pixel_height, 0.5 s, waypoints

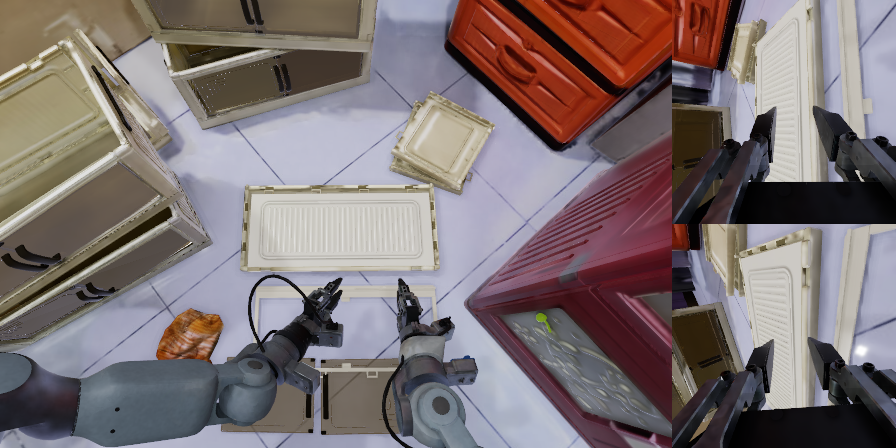R 139 893 107, -6 65 76, 1 76 -65, 35. L 3 885 108, 52 54 66, 1 77 -64, 35. Camera 1016, 0 96 27, 100 0 0

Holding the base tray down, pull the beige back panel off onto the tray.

R401285131503500500501 L339287133500500500501
